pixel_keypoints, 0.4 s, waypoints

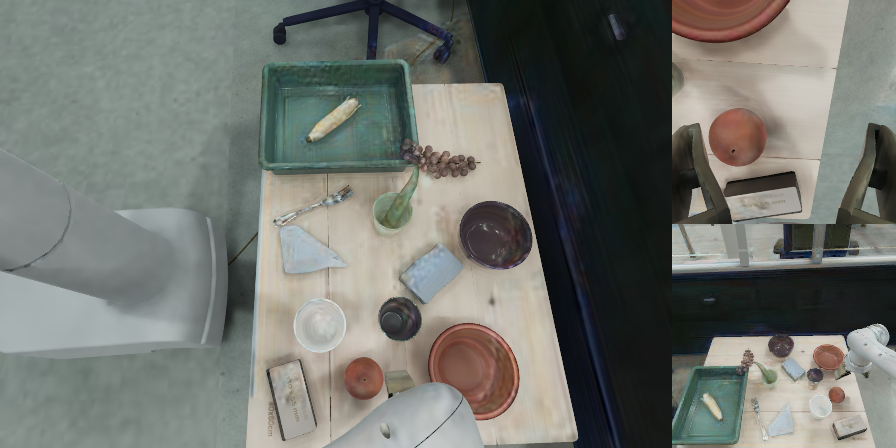R 101 306 570, 0 33 94, 8 94 -33, 119. Camera 749, 0 -33 -95

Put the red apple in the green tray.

R560806499561717496535849504
